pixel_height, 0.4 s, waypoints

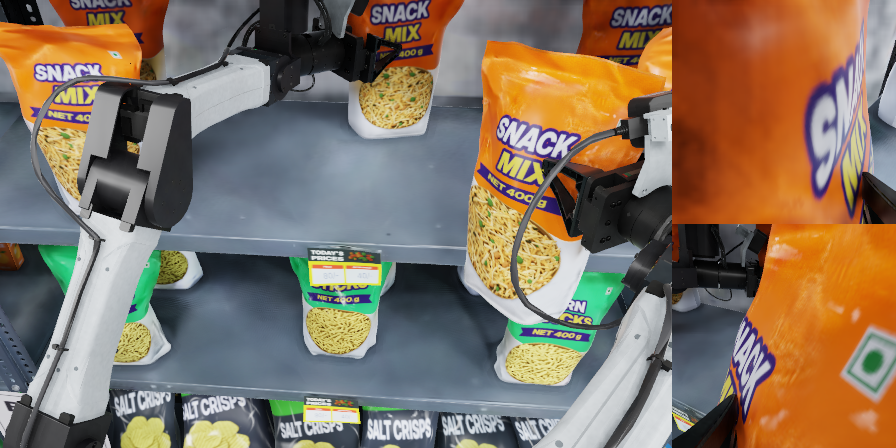R 234 344 470, -39 10 91, 92 0 39, 49. L 63 398 861, 78 14 61, 62 -2 -79, 75. Camera 551, 0 67 74, 100 0 0

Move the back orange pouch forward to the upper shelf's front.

R574164206500500500466 L373032173501501500459
